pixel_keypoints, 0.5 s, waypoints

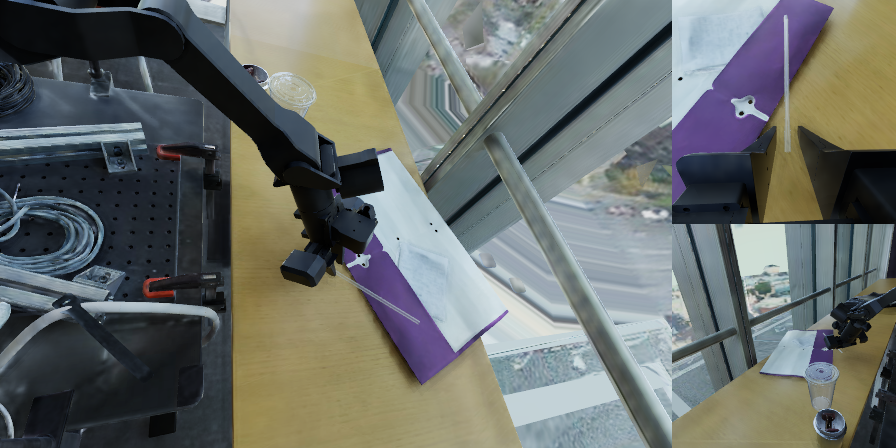R -2 73 578, 21 74 64, -46 65 -61, 24. Camera 518, 33 -52 -79

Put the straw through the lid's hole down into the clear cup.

R485494515507554515494584510
